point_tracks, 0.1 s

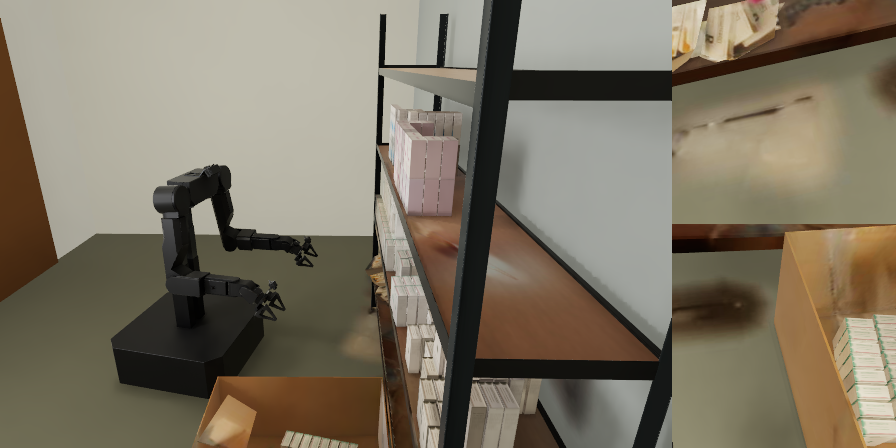R -243 378 1865, 79 60 -7, -24 22 -95, 99. L -121 194 2362, 83 54 11, -19 46 -87, 99. Base. Camera 854, 0 -94 -34
0: (256.4, 295.8, 1.873)
1: (283.6, 307.7, 1.921)
2: (273.3, 319.1, 1.808)
10: (294.6, 248.2, 2.349)
11: (310.8, 266.2, 2.310)
12: (315.9, 254.4, 2.414)
base: (0.000, 0.000, 0.000)

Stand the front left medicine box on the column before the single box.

0: (256.4, 295.8, 1.873)
1: (283.6, 307.7, 1.921)
2: (273.3, 319.2, 1.808)
base: (0.010, -0.002, 0.011)
